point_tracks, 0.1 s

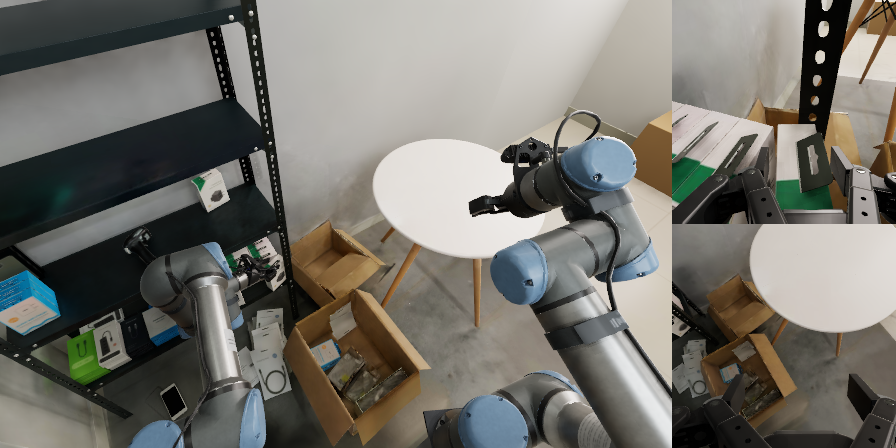R 351 -27 753, -2 17 98, 100 -4 3, 88. L -275 172 1472, 56 -26 79, 79 46 -41, 55. Camera 1759, -1 -66 -75
0: (523.9, 198.5, 0.635)
1: (469.6, 212.7, 0.752)
2: (517.2, 210.9, 0.754)
10: (252.1, 273.8, 1.377)
11: (279.1, 267.8, 1.456)
12: (266.7, 259.1, 1.487)

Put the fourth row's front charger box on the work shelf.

10: (253.1, 274.1, 1.383)
11: (279.9, 268.1, 1.462)
12: (267.6, 259.4, 1.493)
